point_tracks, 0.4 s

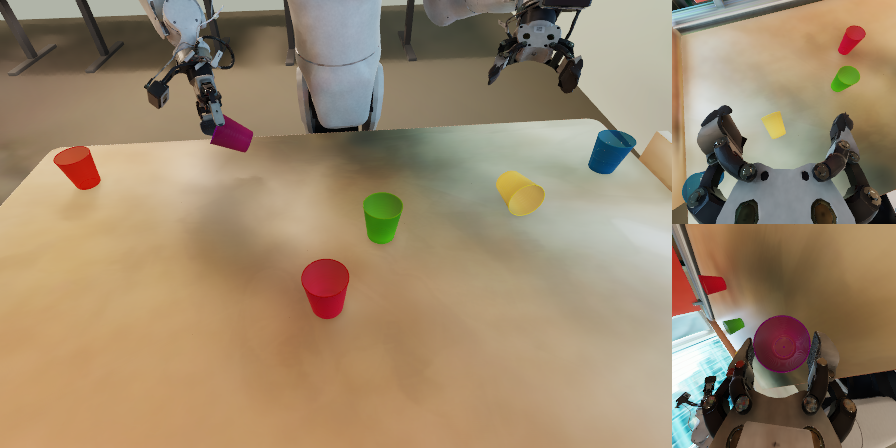R -272 -218 867, 29 95 7, -41 6 91, 78. L 339 -239 659, -20 96 -20, -97 -15 21, 120. Camera 552, -3 -71 -70
0: (201.1, 77.7, 0.859)
1: (220.6, 122.4, 0.823)
2: (215.2, 134.8, 0.912)
10: (536.4, 28.3, 0.683)
11: (488.0, 84.1, 0.674)
12: (574.3, 90.3, 0.644)

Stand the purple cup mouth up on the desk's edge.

0: (198.2, 71.7, 0.899)
1: (221.0, 113.8, 0.875)
2: (205.3, 126.1, 0.926)
